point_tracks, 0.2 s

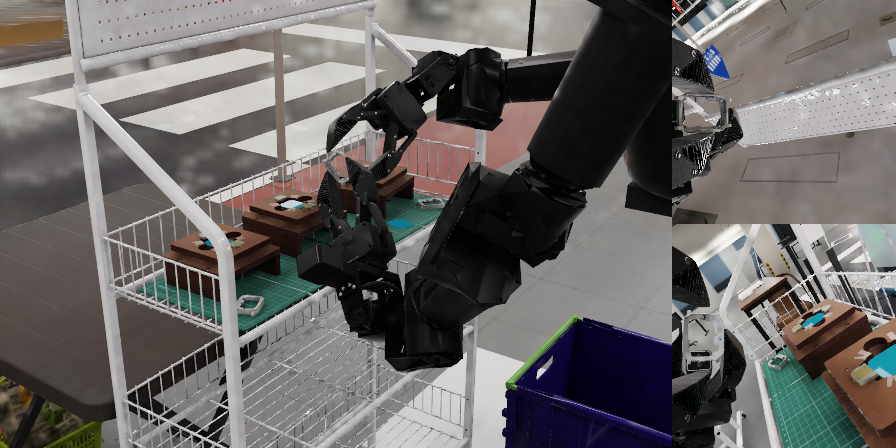R 11 -88 1333, -60 64 -47, 64 75 20, 60. L 6 -82 1321, -22 -85 47, 72 -47 -52, 36. Camera 624, 0 -93 -38
0: (389.2, 119.2, 1.389)
1: (326.5, 145.5, 1.325)
2: (360.2, 185.8, 1.341)
10: (358.1, 238.6, 1.264)
11: (353.6, 160.1, 1.306)
12: (326.5, 178.9, 1.336)

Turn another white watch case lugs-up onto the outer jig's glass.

0: (393.5, 111.6, 1.407)
1: (331.2, 140.7, 1.348)
2: (365.5, 179.4, 1.366)
10: (355.7, 238.7, 1.253)
11: (347.6, 164.2, 1.306)
12: (325.3, 180.8, 1.328)
